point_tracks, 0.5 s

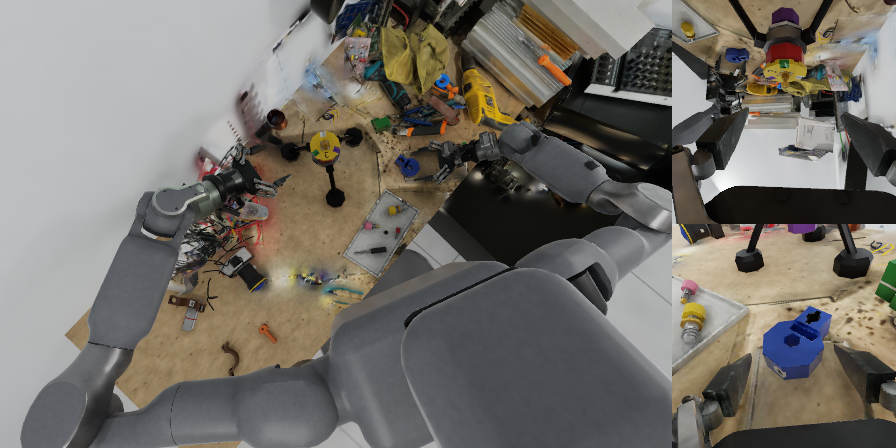R 247 -179 1103, -85 17 50, -12 -98 13, 81. L -138 -155 853, 65 -45 62, -60 -80 5, 87. Camera 1094, 0 -12 -99
0: (452.7, 157.3, 1.042)
1: (416.5, 182.8, 1.096)
2: (411.8, 152.1, 1.109)
10: (239.6, 178.7, 0.779)
11: (266.9, 143.4, 0.855)
12: (292.7, 178.1, 0.851)

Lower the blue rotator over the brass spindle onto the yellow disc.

0: (448.4, 158.0, 1.048)
1: (412.6, 183.2, 1.102)
2: (408.0, 152.8, 1.115)
10: (239.6, 178.6, 0.779)
11: (266.8, 143.2, 0.856)
12: (292.8, 178.3, 0.851)
